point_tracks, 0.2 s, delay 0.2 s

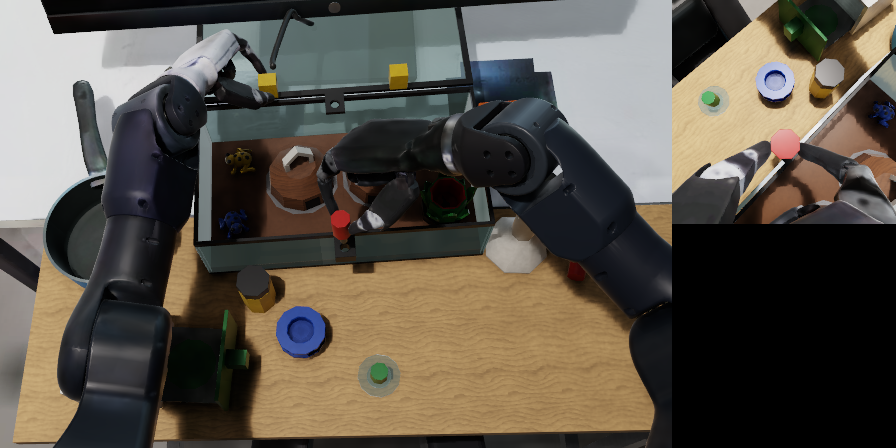R 8 -3 775, -30 70 65, -74 -60 30, 19, tips 15 97 170, 16 134 185, 0 93 117, -19 97 120, -36 103 117. L -89 -175 907, 65 16 74, -24 -88 40, 32, tips -3 92 164, -3 144 176, 10 97 112, 24 100 112, 41 104 109. Camera 874, -4 -40 -91
0: (381.9, 133.6, 0.697)
1: (357.4, 232.3, 0.769)
2: (330.0, 210.2, 0.781)
3: (0.015, 0.097, 0.170)
4: (0.016, 0.134, 0.185)
5: (0.000, 0.093, 0.117)
6: (-0.019, 0.097, 0.120)
7: (-0.036, 0.103, 0.117)
10: (187.4, 51.1, 0.818)
11: (260.2, 67.2, 0.918)
12: (268.6, 101.0, 0.897)
13: (-0.003, 0.092, 0.164)
14: (-0.003, 0.144, 0.176)
15: (0.010, 0.097, 0.112)
16: (0.024, 0.100, 0.112)
17: (0.041, 0.104, 0.109)

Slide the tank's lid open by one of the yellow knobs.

0: (381.9, 133.7, 0.697)
1: (350.6, 226.8, 0.772)
2: (336.6, 215.5, 0.778)
10: (188.8, 48.8, 0.817)
11: (261.5, 63.2, 0.918)
12: (270.8, 101.9, 0.893)
